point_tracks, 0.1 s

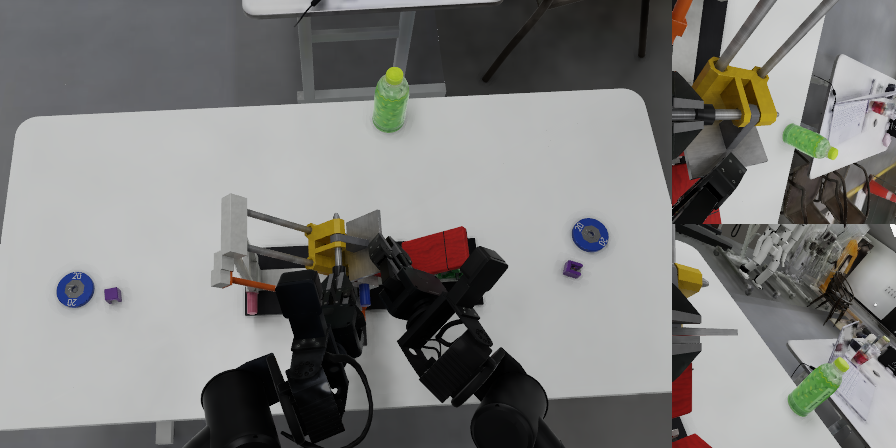R 70 34 978, -39 -65 65, 72 23 66, 15. L 3 88 939, 12 -54 83, 96 -14 -23, 10. Camera 1107, 0 -37 -93
0: (422.3, 307.4, 0.900)
1: (375.4, 244.8, 0.966)
2: (391.4, 249.7, 0.990)
10: (326.4, 345.2, 0.839)
11: (348.1, 285.0, 0.935)
12: (327.9, 287.5, 0.942)

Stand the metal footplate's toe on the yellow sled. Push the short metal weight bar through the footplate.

0: (422.4, 307.4, 0.900)
1: (375.0, 244.7, 0.966)
2: (391.9, 249.8, 0.990)
10: (326.1, 339.3, 0.842)
11: (344.6, 280.3, 0.939)
12: (331.0, 282.0, 0.944)
